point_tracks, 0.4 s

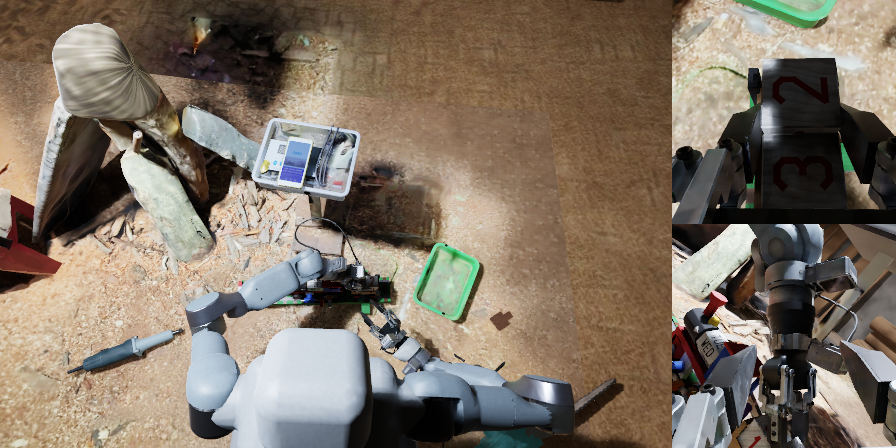R 103 276 1274, -69 -67 28, 56 -74 -38, 57. L 125 220 1450, 72 29 63, 0 91 -42, 45. Camera 1568, 0 -40 -92
0: (393.7, 334.5, 1.241)
1: (360.3, 315.0, 1.288)
2: (374.0, 299.7, 1.259)
10: (346.8, 275.7, 1.374)
11: (369.5, 290.7, 1.436)
12: (368.8, 274.0, 1.464)

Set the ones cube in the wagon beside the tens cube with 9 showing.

0: (393.7, 334.4, 1.240)
1: (360.3, 315.1, 1.288)
2: (374.1, 299.6, 1.259)
10: (346.6, 276.3, 1.378)
11: (368.9, 285.4, 1.449)
12: (368.7, 280.3, 1.458)
